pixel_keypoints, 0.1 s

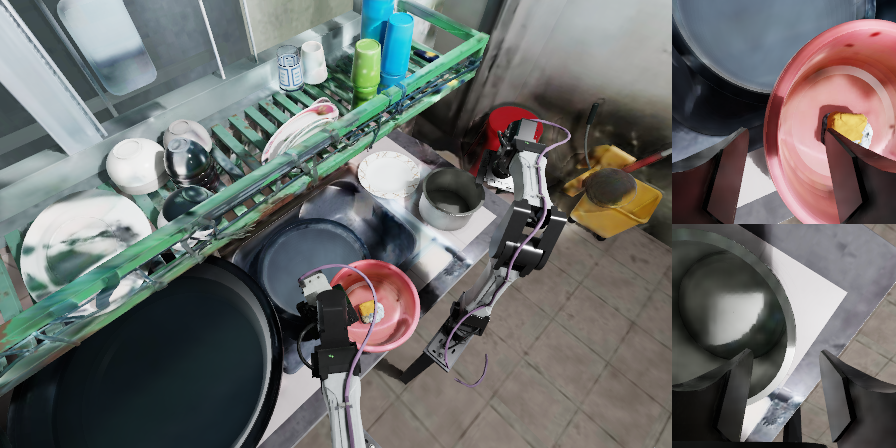R 459 -112 1026, 12 6 99, 95 29 -14, 55. L -13 216 853, -15 -27 95, 90 -44 1, 62. Camera 966, 0 -54 -84

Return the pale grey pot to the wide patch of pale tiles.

R671435433641443442671455440 L505680442512625450484644451
